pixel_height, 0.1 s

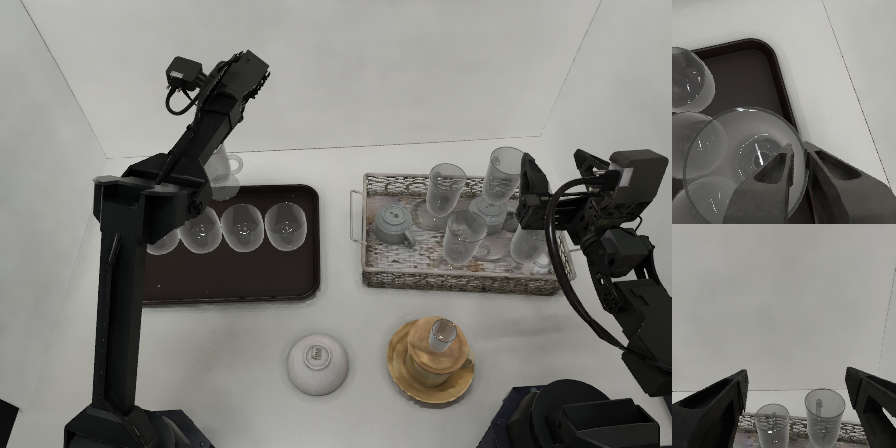R 291 443 419, -11 3 99, 99 3 11, 67. L -244 617 654, -54 82 17, 25 -4 97, 5. Camera 832, 0 81 58, 100 0 0

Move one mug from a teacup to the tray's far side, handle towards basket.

R554161390 L212159154495500506495
